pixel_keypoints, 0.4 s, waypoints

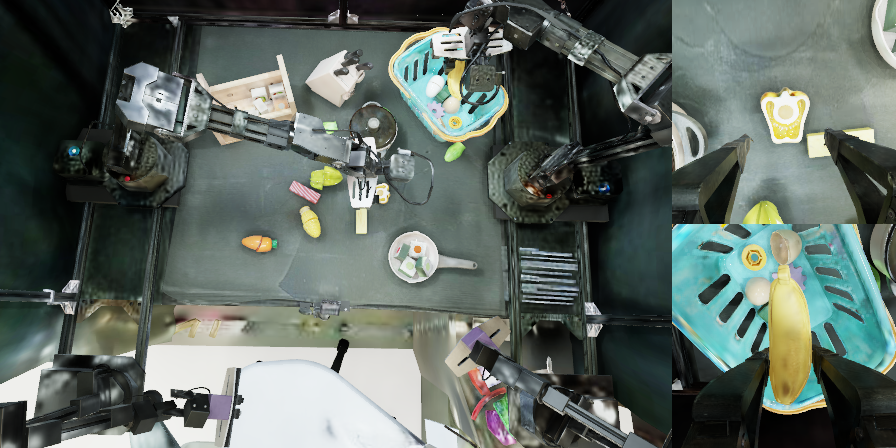R 259 -334 898, -1 20 98, -100 7 -3, 29. L 88 -85 960, 39 21 90, -6 98 -20, 56. Camera 994, 1 -20 -98

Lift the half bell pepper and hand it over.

R625243575618292564603289566 L529433556544480550546431550
